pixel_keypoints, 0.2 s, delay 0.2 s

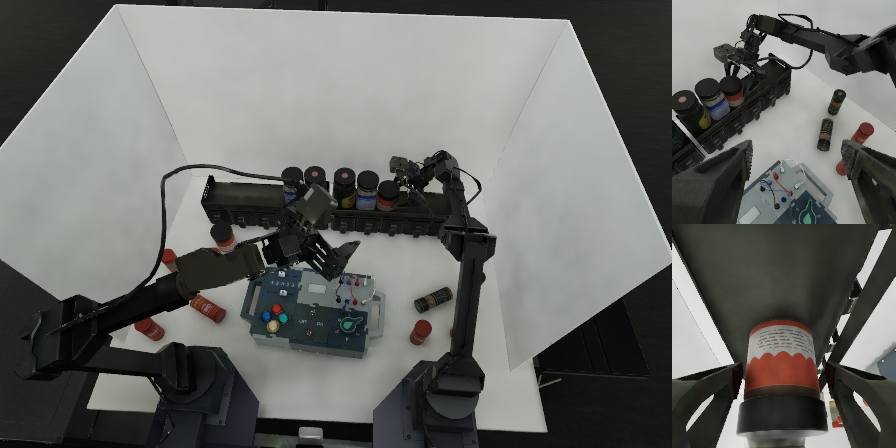R 183 -85 1192, -59 42 69, -5 83 -55, 65. L 10 16 707, 65 -18 74, 65 64 -41, 66. Camera 1096, 0 -54 -84

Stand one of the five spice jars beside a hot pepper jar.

R609424458581440470578473458 L458534500521538499490490502
